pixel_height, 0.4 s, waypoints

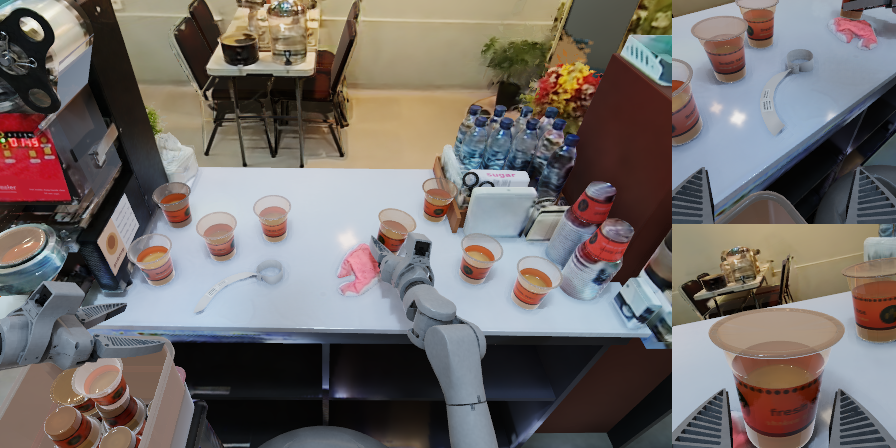R 152 749 730, -9 38 92, 98 20 1, 89. L -365 698 450, 47 67 57, 77 1 -64, 119. Camera 787, 1 68 73, 100 -2 0

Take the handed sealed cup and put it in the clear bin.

R390241039501500499501 L140326089500500499501
